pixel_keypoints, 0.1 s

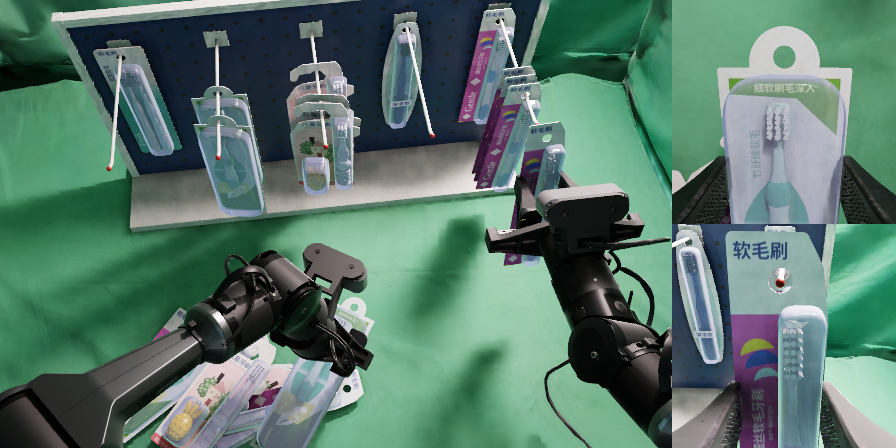R 232 -43 764, -11 -72 68, 99 -12 3, 40. L -8 153 850, 23 37 90, 86 36 -37, 59. Camera 908, -2 -49 -87

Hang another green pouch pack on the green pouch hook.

R741565500683447500725440500 L421643456502662451460637458
